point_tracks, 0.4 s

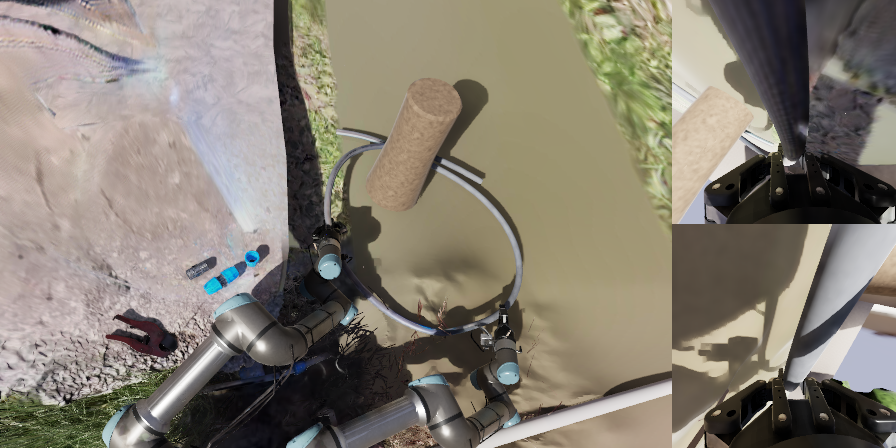R 670 347 1943, 19 -62 76, -14 -78 -61, 28. L -26 -6 1865, -3 -50 87, -96 24 11, 28. Camera 1835, 16 -48 -86
0: (504.2, 333.6, 1.852)
1: (501.5, 313.8, 1.957)
2: (502.3, 305.9, 1.928)
10: (329.7, 238.8, 1.761)
11: (323.3, 224.1, 1.868)
12: (335.1, 221.1, 1.863)

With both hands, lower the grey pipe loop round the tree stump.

0: (503.3, 334.2, 1.859)
1: (500.8, 312.3, 1.957)
2: (501.1, 309.0, 1.945)
10: (329.4, 239.7, 1.768)
11: (326.4, 224.2, 1.873)
12: (331.4, 223.0, 1.871)
